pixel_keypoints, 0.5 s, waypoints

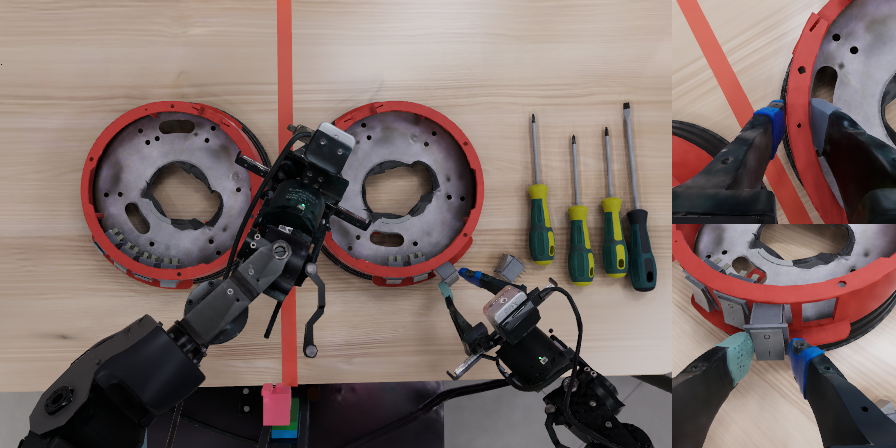R 146 71 748, -59 -61 53, 77 -63 12, 25. L -19 -86 742, 21 -61 76, 88 46 13, 13. Camera 808, 4 0 -100

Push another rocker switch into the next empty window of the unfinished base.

R694685496615589499627573495 L460491509492412509477400512
